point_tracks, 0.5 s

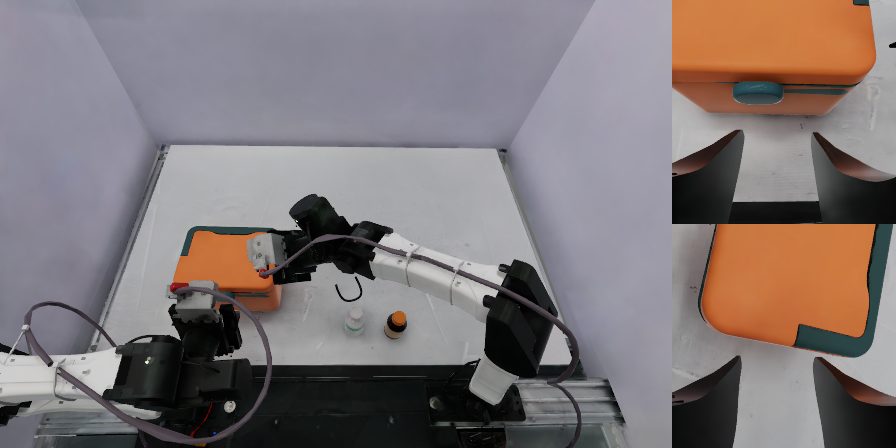R -117 79 750, -79 24 56, -17 -97 18, 49. L -223 175 684, 1 -54 84, 100 -1 -2, 50. Camera 839, 2 -56 -83
0: (324.5, 250.1, 0.683)
1: (283.4, 277.1, 0.744)
2: (279.0, 245.3, 0.756)
10: (201.0, 368.4, 0.583)
11: (239.5, 313.7, 0.683)
12: (203.9, 313.8, 0.685)

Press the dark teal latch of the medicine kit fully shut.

0: (324.3, 239.5, 0.660)
1: (277.8, 264.6, 0.717)
2: (273.3, 231.0, 0.722)
10: (192.3, 366.8, 0.578)
11: (230.3, 309.6, 0.676)
12: (193.9, 309.8, 0.674)
